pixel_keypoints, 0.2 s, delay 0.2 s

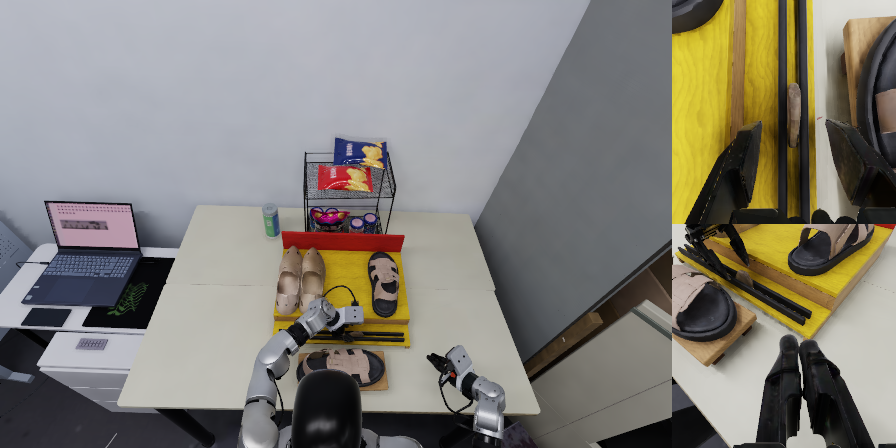R 270 372 929, -57 -21 80, 79 -43 45, 0. L 48 336 1051, 55 56 62, -1 75 -67, 48. Camera 1065, 3 -67 -74

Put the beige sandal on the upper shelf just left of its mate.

R636739500595704500600698500 L472634411504677398501626426
